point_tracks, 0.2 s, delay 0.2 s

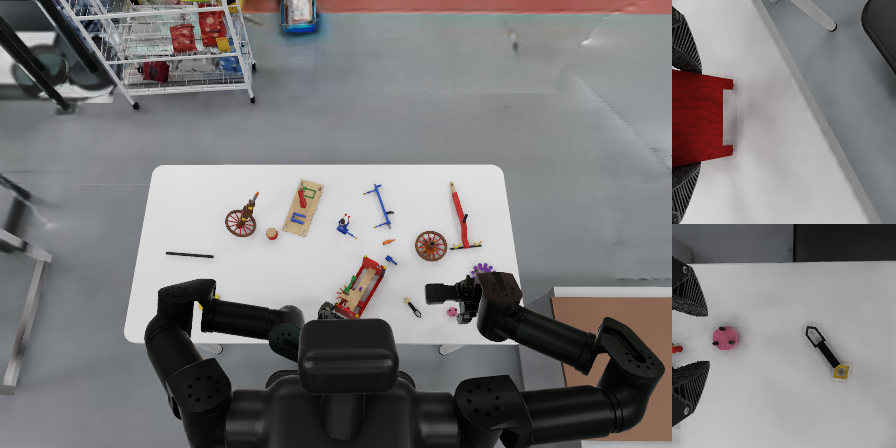R 347 239 1272, 1 37 93, -2 -93 37, 41. L 33 261 1305, 26 -8 96, -86 -48 20, 74. Camera 1346, -1 -37 -93
0: (469.1, 298.9, 1.161)
1: (459.1, 318.7, 1.261)
2: (456.4, 297.4, 1.283)
10: (336.5, 325.4, 1.190)
11: (333.5, 305.0, 1.314)
12: (361.2, 321.5, 1.296)

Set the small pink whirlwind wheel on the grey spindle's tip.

0: (466.2, 301.1, 1.190)
1: (456.6, 320.3, 1.290)
2: (454.0, 299.5, 1.312)
10: (337.0, 326.2, 1.189)
11: (340.0, 309.2, 1.310)
12: (355.6, 318.5, 1.299)
